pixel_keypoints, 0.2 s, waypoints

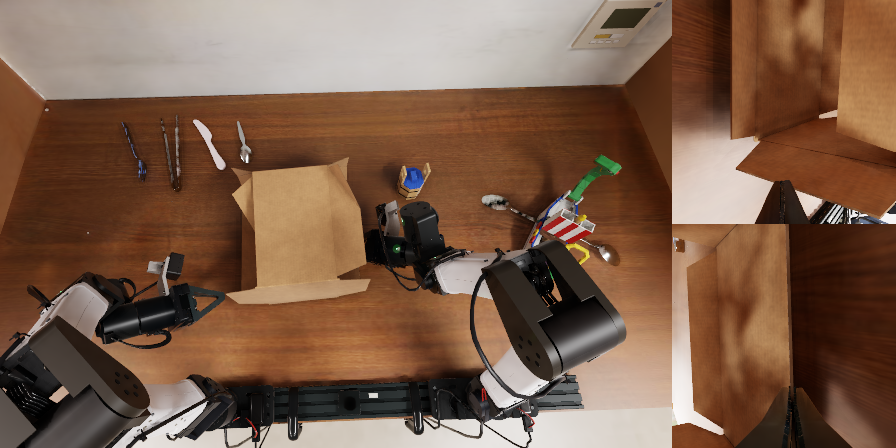R 36 48 799, -79 -5 61, 58 24 78, 3. L -228 143 699, 77 -12 63, 55 -39 -74, 0. Camera 793, 0 -36 -93

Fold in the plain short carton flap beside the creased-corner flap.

R564540500514531503518533497 L328653499395624500392626500
